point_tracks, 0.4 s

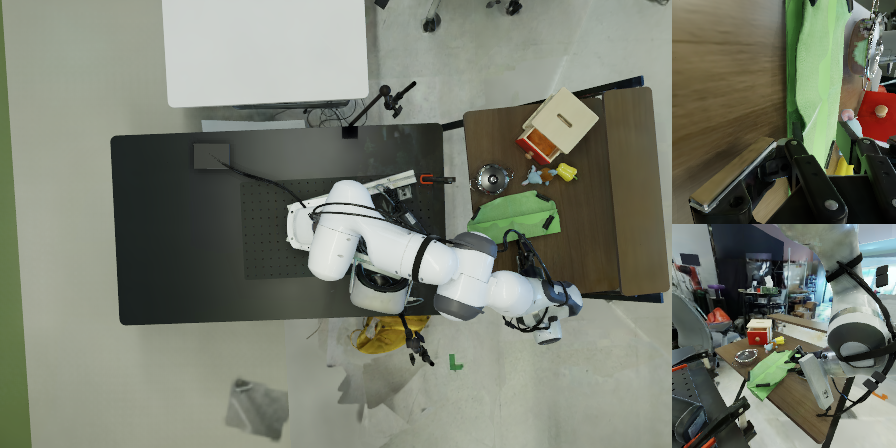R 592 53 1959, -8 -84 54, -10 -54 -84, 36. Camera 1994, 0 2 -100
0: (530.3, 273.5, 1.894)
1: (519.4, 245.0, 1.982)
2: (522.2, 236.0, 1.935)

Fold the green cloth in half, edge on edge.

0: (529.0, 271.0, 1.898)
1: (518.6, 241.0, 1.977)
2: (520.2, 235.8, 1.951)
